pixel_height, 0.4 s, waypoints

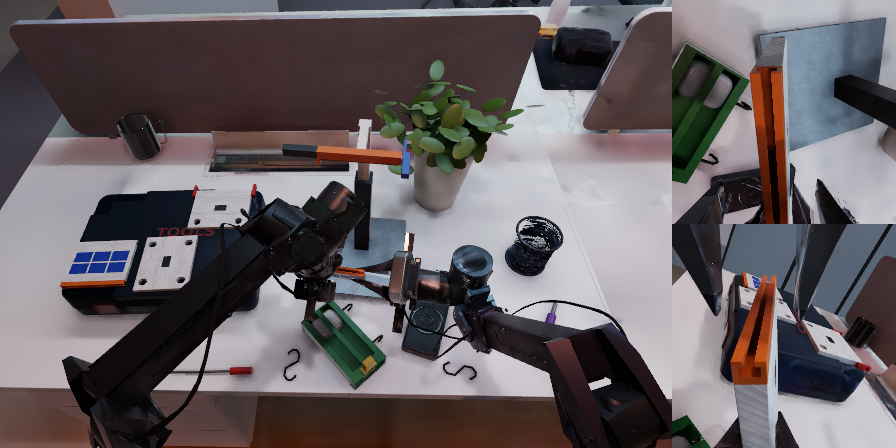R 20 650 390, -98 1 20, 18 -42 89, 11. L -36 604 377, 7 91 40, 18 -41 90, 37. Camera 815, -3 79 61, 100 3 0

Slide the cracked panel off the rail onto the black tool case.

R360276165500500500489 L328268202501501500499
